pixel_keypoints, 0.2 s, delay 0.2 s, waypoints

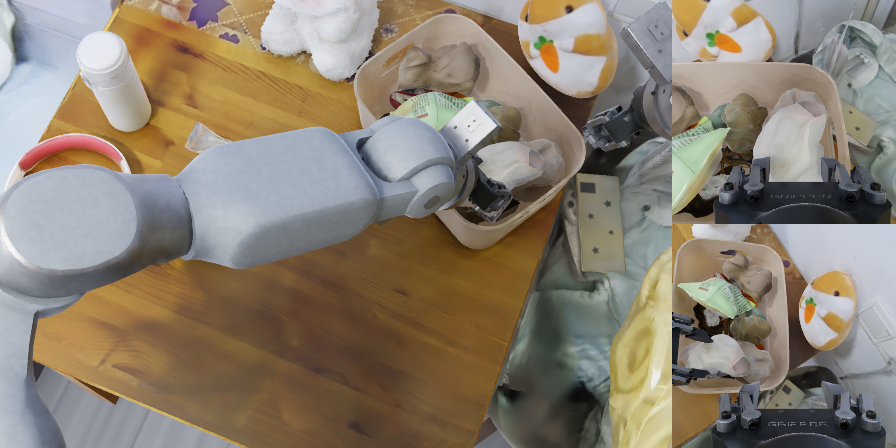R 309 -125 969, -2 -8 100, 80 -59 -3, 64. L 203 -60 1117, 47 -2 88, 59 75 -30, 49. Camera 1156, 0 -35 -94

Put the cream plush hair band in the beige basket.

R816325499743369499806299499 L625426502663441508649419497
